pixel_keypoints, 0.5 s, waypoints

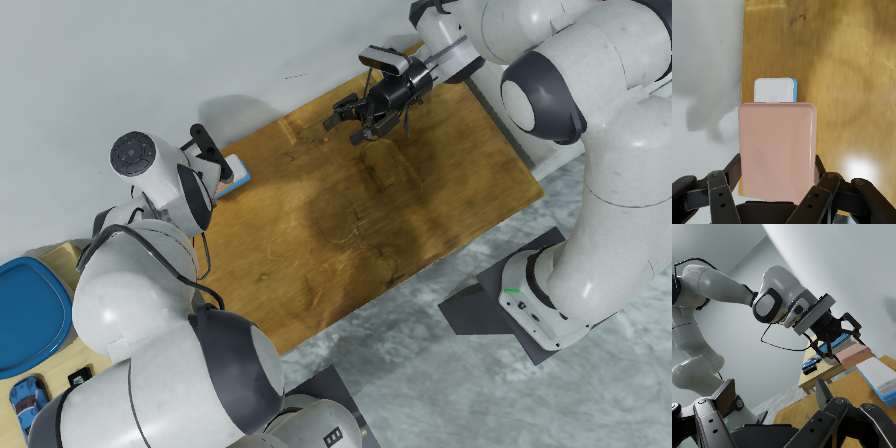R 3 -176 944, -76 60 -26, -58 -44 69, 87. L -296 -85 1042, 0 6 100, 55 83 -5, 76. Camera 1103, 0 -23 -97

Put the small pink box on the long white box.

R546318500519380498485354503 L346422513365452513352420509
